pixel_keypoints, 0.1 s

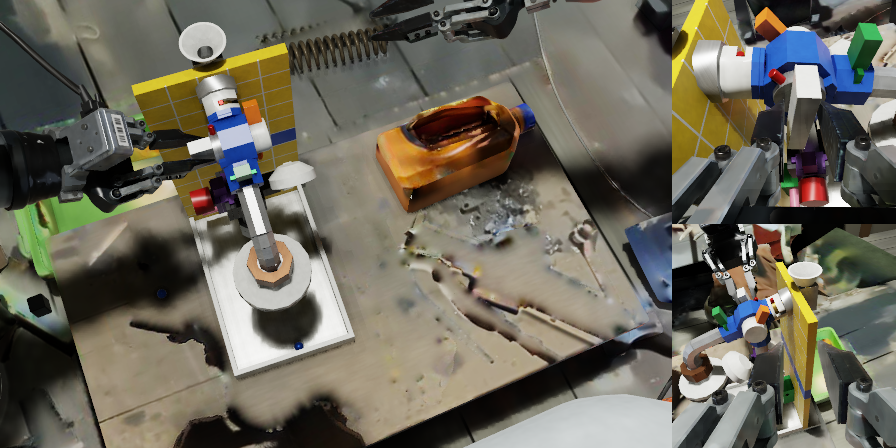R 43 -184 721, -91 21 37, -6 -92 38, 24. L -134 -72 778, 80 -14 58, 30 94 -18, 21. Camera 984, 0 -38 -92

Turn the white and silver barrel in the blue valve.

R674142500 L248410500373425500360359501
